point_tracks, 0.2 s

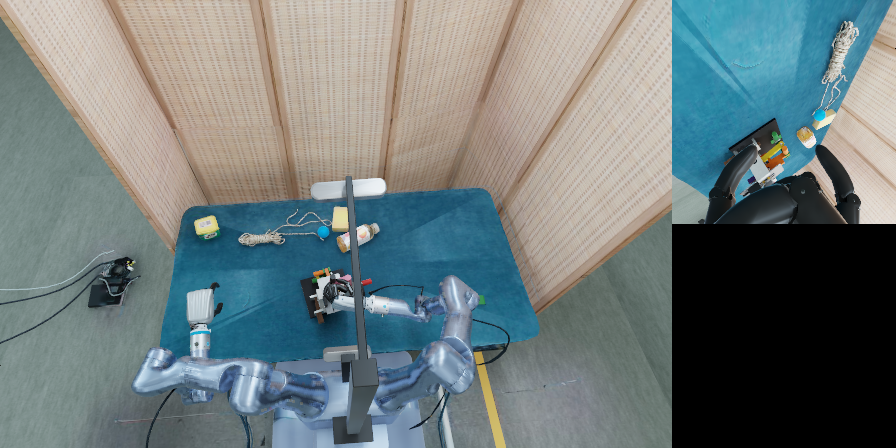R -8 194 1309, -37 -46 81, -91 34 -23, 18, tips -28 100 106, -50 115 132, -52 87 95, -55 85 65, -70 83 53. L -388 239 1279, 47 -10 88, -13 -99 -4, 51, tips 25 94 124, 45 132 141, 38 76 82, 48 74 63, 62 70 51. Camera 1406, -1 -54 -84
0: (347.8, 303.3, 1.212)
1: (338.8, 279.2, 1.313)
2: (328.6, 283.3, 1.305)
3: (-0.028, 0.100, 0.106)
4: (-0.050, 0.115, 0.132)
5: (-0.052, 0.087, 0.095)
6: (-0.055, 0.085, 0.065)
7: (-0.070, 0.083, 0.053)
10: (189.5, 306.6, 1.174)
11: (217.1, 285.6, 1.277)
12: (220.1, 306.7, 1.280)
13: (0.025, 0.094, 0.124)
14: (0.045, 0.132, 0.141)
15: (0.038, 0.076, 0.082)
16: (0.048, 0.074, 0.063)
17: (0.062, 0.070, 0.051)

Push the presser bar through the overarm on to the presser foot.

0: (348.0, 303.8, 1.214)
1: (341.6, 278.4, 1.317)
2: (326.3, 284.7, 1.304)
3: (-0.031, 0.099, 0.111)
4: (-0.051, 0.120, 0.134)
10: (189.5, 306.6, 1.174)
11: (217.1, 285.4, 1.277)
12: (220.2, 306.9, 1.280)
13: (0.024, 0.095, 0.124)
14: (0.045, 0.132, 0.140)
